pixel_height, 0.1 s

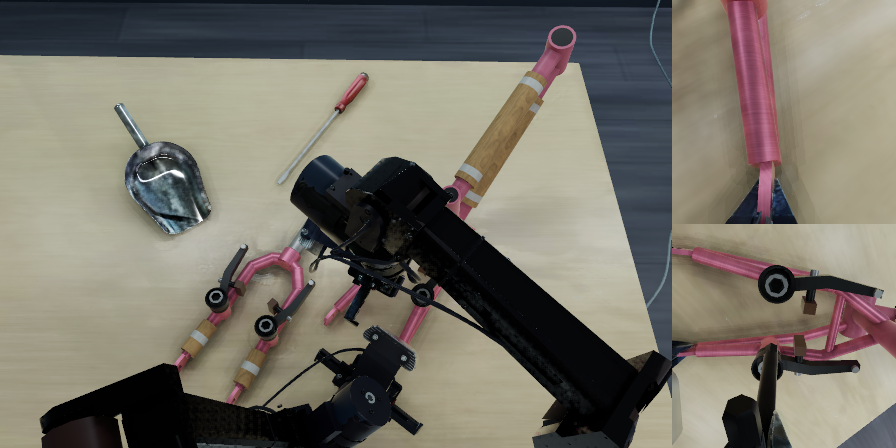R 70 635 312, 16 94 30, 49 -34 80, 11. L 83 836 244, 51 56 65, 78 1 -62, 5. Camera 849, 0 86 50, 100 0 0

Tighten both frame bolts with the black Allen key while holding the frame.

R386259215492440476489 L390365013500500500495
